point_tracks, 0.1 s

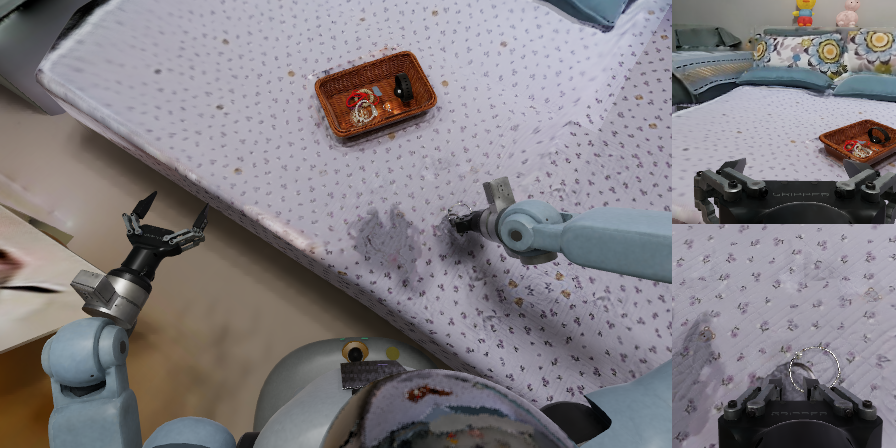R 291 -10 939, -12 -5 99, 95 -29 10, 23. L -286 -51 718, 25 -80 55, 97 23 -11, 104. Camera 926, 0 -33 -94
0: (479.7, 222.1, 0.820)
1: (447.5, 222.5, 0.937)
2: (463.7, 217.5, 0.941)
10: (149.6, 250.4, 0.652)
11: (213.7, 204.1, 0.712)
12: (152.4, 189.6, 0.725)

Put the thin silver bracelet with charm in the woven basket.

0: (477.9, 221.1, 0.826)
1: (446.3, 221.6, 0.943)
2: (462.0, 216.7, 0.947)
